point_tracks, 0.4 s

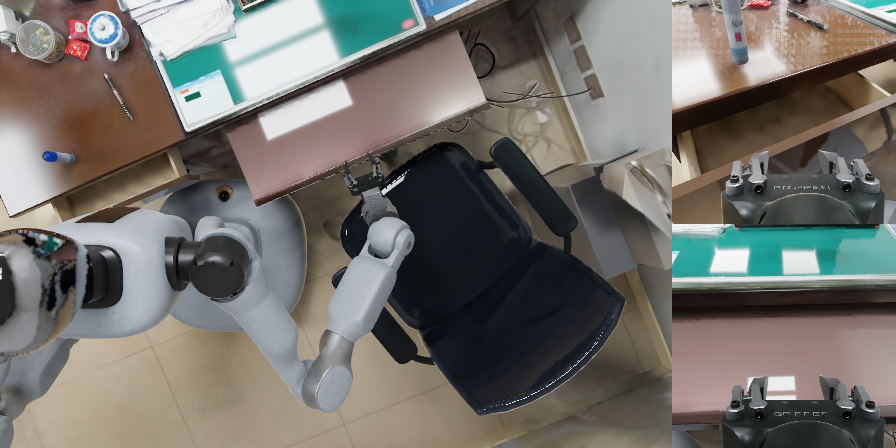R 54 -170 1521, -22 -70 68, 93 -35 -5, 56. L -661 15 1629, 7 -82 56, 100 7 -2, 56. Camera 1597, -3 6 -100
0: (368.9, 189.1, 1.439)
1: (343.1, 163.8, 1.523)
2: (370.6, 153.3, 1.518)
10: (85.2, 266.7, 1.561)
11: (112.0, 230.4, 1.628)
12: (85.2, 228.4, 1.629)

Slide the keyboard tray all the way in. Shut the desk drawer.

0: (379.0, 194.4, 1.458)
1: (352.9, 170.8, 1.544)
2: (379.7, 160.0, 1.540)
10: (102.0, 267.8, 1.612)
11: (125.0, 231.4, 1.678)
12: (98.7, 231.6, 1.680)
